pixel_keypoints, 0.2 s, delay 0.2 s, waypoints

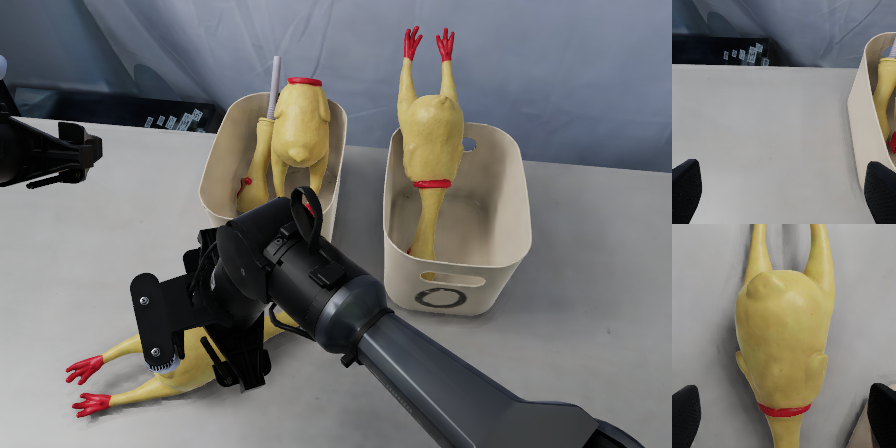R -131 112 572, -36 44 82, -34 -88 32, 95. L -300 -83 546, 9 -21 97, 99 9 -8, 88. Camera 651, 0 -61 -79

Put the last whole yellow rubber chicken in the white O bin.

R396611552391737544364589544 L133393499266387499165374500
